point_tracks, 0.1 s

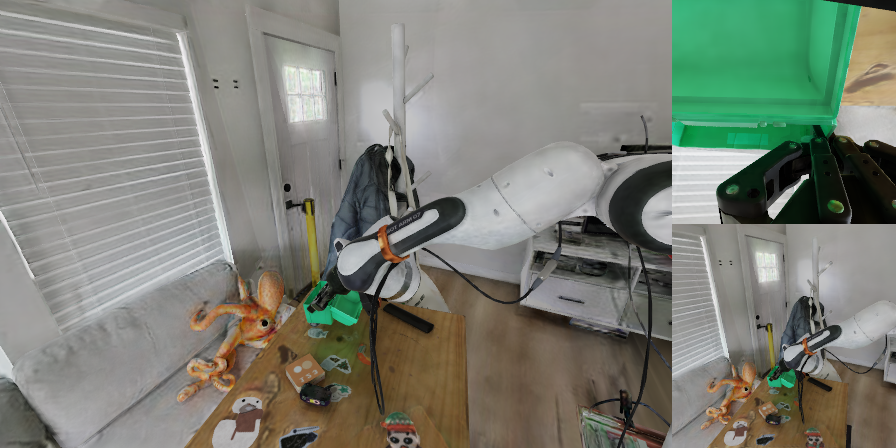R -64 228 777, -59 68 44, -30 33 -90, 3. Camera 578, -6 -93 -36
0: (338.6, 282.0, 0.724)
1: (314.0, 305.4, 0.788)
2: (310.8, 310.5, 0.767)

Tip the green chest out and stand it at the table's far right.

0: (342.9, 290.1, 0.732)
1: (317.1, 308.9, 0.802)
2: (314.1, 313.4, 0.784)
